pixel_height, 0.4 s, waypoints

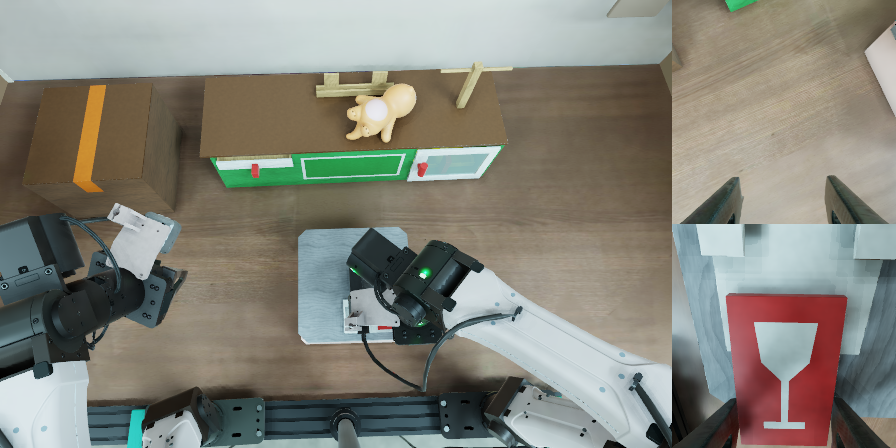R 124 665 93, 10 100 1, -4 0 100, 40. L -238 560 137, 19 87 46, 93 0 -37, 39. Camera 791, 0 94 35, 100 0 0

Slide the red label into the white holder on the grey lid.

R400314124499501499497 L167272231500500500501
